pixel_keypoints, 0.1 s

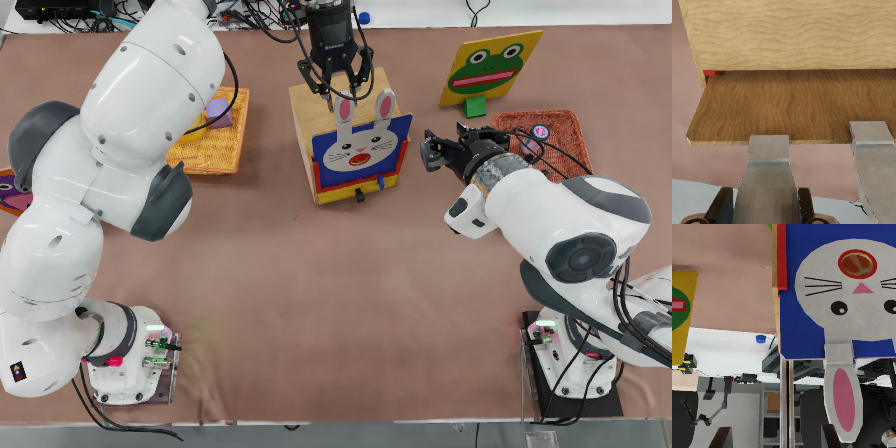R 189 -161 700, -21 -57 79, -96 26 -7, 53. L 13 -233 763, 15 76 63, 97 -25 7, 39. Camera 1034, -1 -35 -94

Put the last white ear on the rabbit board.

R641409500628356501586372500 L497221497512319495502322499
